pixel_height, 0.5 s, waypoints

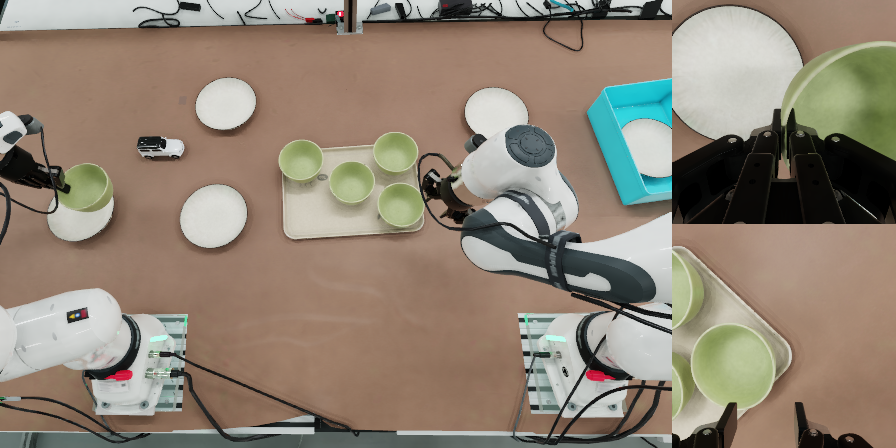R 205 845 326, -14 98 14, 69 20 -70, 46. L -684 881 395, 19 98 -2, 98 -19 0, 6. Camera 1038, -2 95 32, 100 2 0

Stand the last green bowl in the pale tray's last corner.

R437206193500500500499 L150194158501499500494
